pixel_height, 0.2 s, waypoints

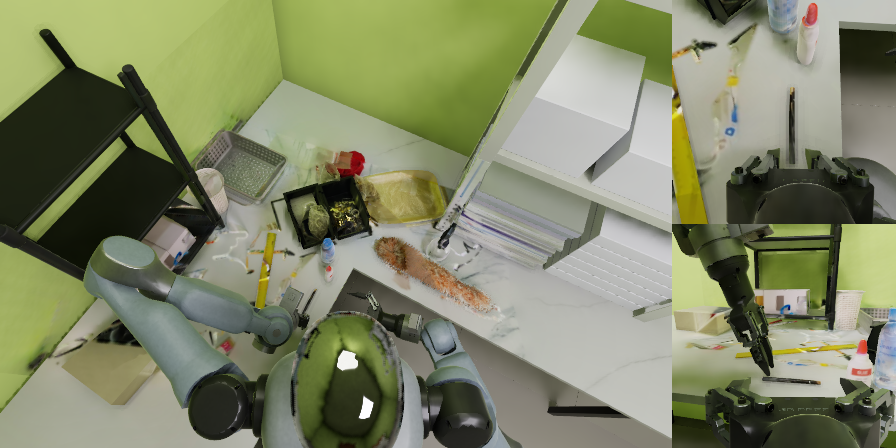R 33 1141 270, -93 20 30, 31 0 95, 103. L -93 1180 267, 15 94 31, 90 0 -44, 32. Camera 1211, 1 90 44, 100 -1 0

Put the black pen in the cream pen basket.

R342310070500500500500 L302314018504500499498
